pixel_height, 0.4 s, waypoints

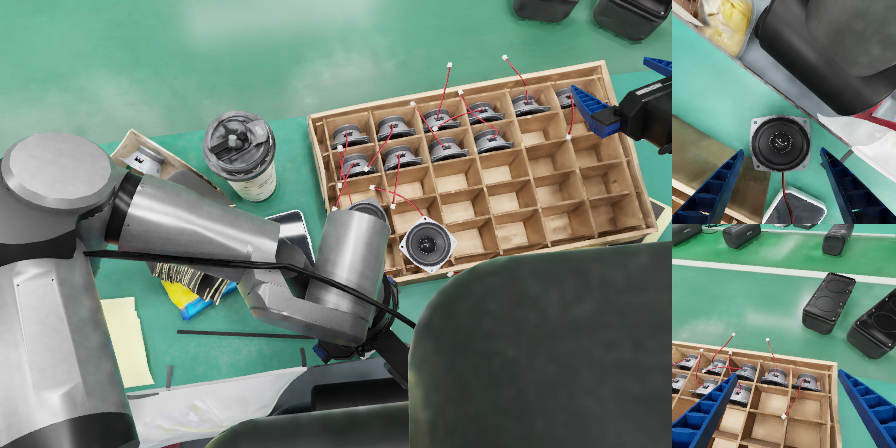R 352 647 341, -30 62 73, 93 1 38, 101. L 35 813 40, 13 98 -13, -69 0 -73, 76. Camera 873, 0 97 23, 100 0 0

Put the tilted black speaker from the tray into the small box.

L357301142507504502500
